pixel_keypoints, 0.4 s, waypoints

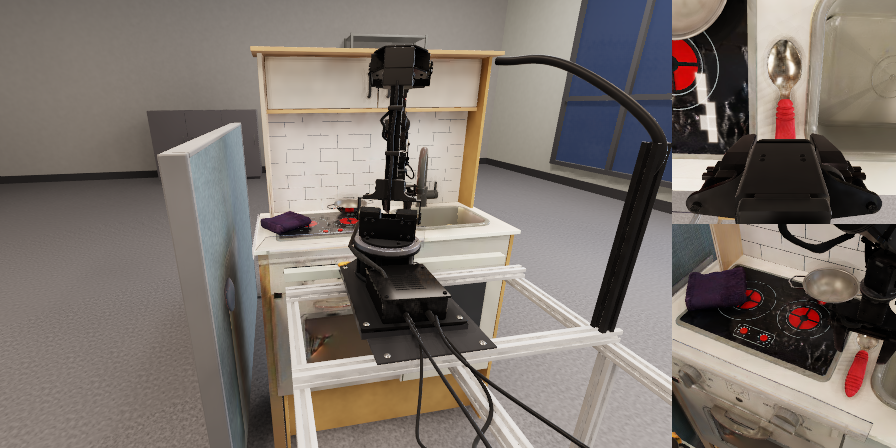R 157 -43 873, 1 93 36, 98 -9 20, 47. Camera 364, -1 -94 -33

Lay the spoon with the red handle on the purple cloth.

R563428512550498511572495510
